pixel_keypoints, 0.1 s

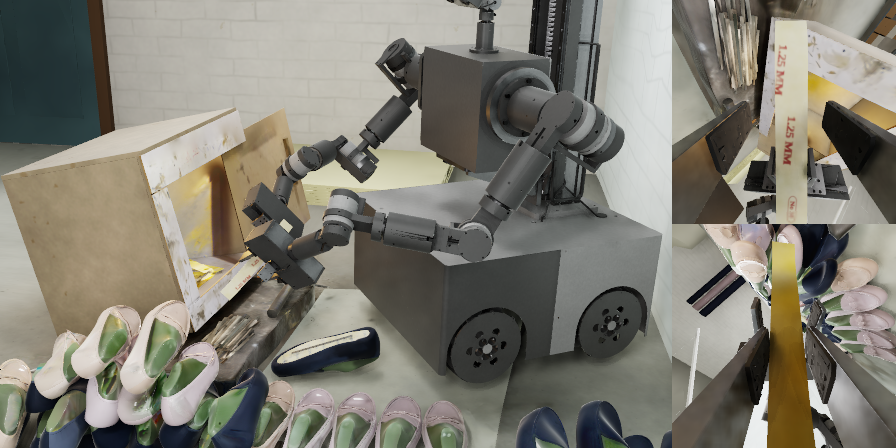R -162 56 1775, -12 61 -79, 64 65 41, 28. L -179 95 1742, -59 24 77, -68 -67 -31, 60. Camera 909, 0 -94 -34

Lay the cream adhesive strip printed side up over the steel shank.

R439490500423528501435546499 L449548500409550501430579499
